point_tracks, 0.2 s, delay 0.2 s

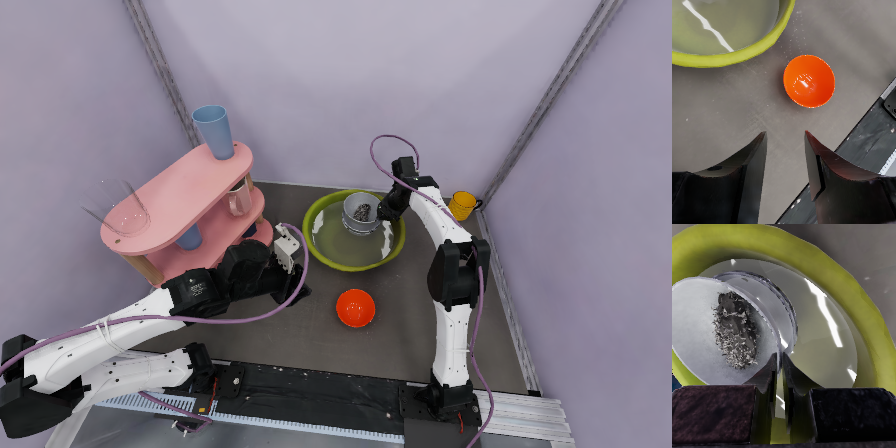R 154 -29 910, -11 16 98, 75 66 -2, 4. L -80 149 658, 71 -1 71, 63 46 -62, 34. Camera 827, 2 -62 -79
0: (392.8, 207.7, 0.793)
1: (378.7, 213.2, 0.911)
2: (384.2, 217.9, 0.910)
10: (258.5, 294.6, 0.573)
11: (309.5, 291.7, 0.641)
12: (297.1, 278.3, 0.674)

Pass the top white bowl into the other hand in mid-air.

0: (398.0, 212.6, 0.725)
1: (380.8, 215.3, 0.843)
2: (385.7, 219.3, 0.844)
10: (271.9, 289.5, 0.568)
11: (322.5, 288.1, 0.633)
12: (312.3, 270.0, 0.660)
